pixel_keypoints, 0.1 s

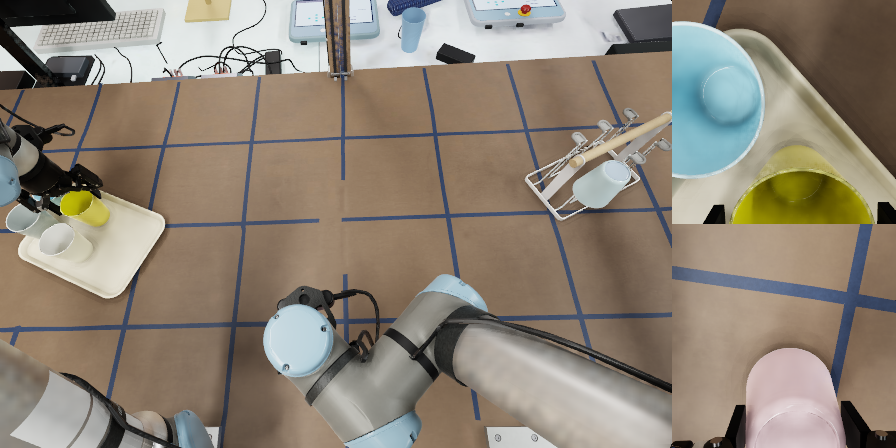R -24 256 683, 6 41 91, 98 -20 3, 62. L -592 -46 852, 5 41 91, 90 -42 14, 87. Camera 795, -5 -41 -91

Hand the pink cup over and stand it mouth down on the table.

R482696505460714503516695505 L210433506264463502235482508
